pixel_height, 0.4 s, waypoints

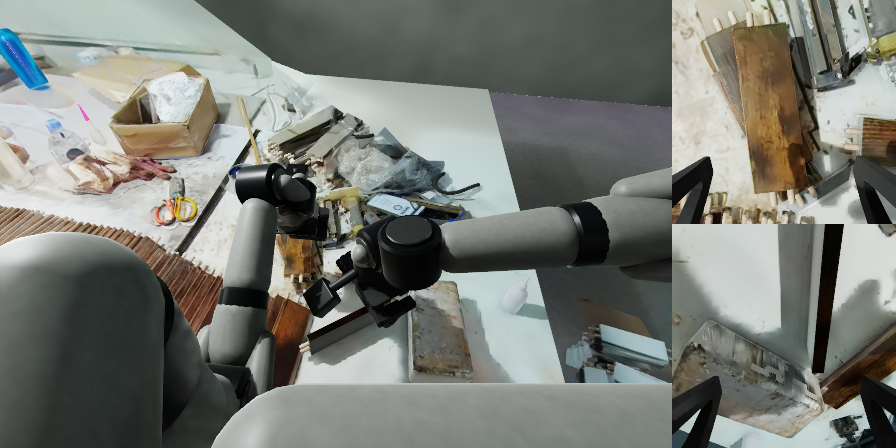R 62 495 306, 9 99 4, -47 1 88, 89. L -83 507 485, 5 88 47, 99 0 -11, 89. Base. Camera 642, 0 71 70, 100 1 0

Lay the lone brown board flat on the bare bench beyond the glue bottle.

R374301147500500500500 L298230135500500500500 B518493505
